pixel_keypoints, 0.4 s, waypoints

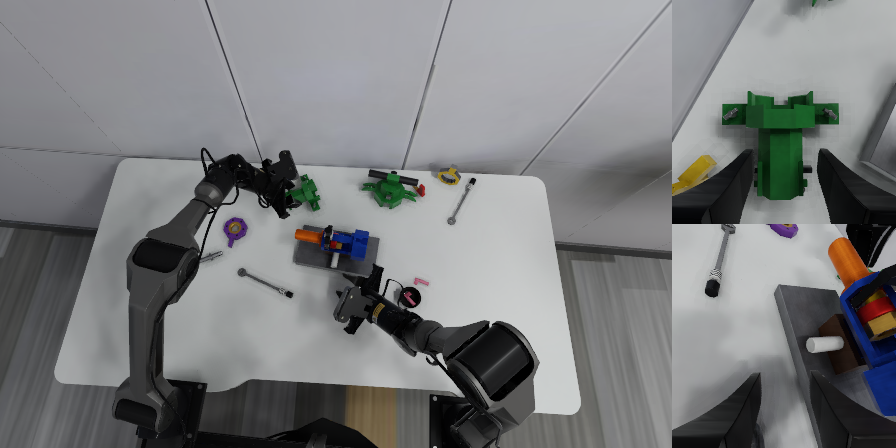R 22 146 919, -56 -29 78, 41 -91 -5, 37. L -112 -76 1013, 51 17 84, 33 87 -37, 52. Camera 958, -1 -38 -92

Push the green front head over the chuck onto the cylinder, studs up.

R541627500503610500515574500 L434443526466475526459444522
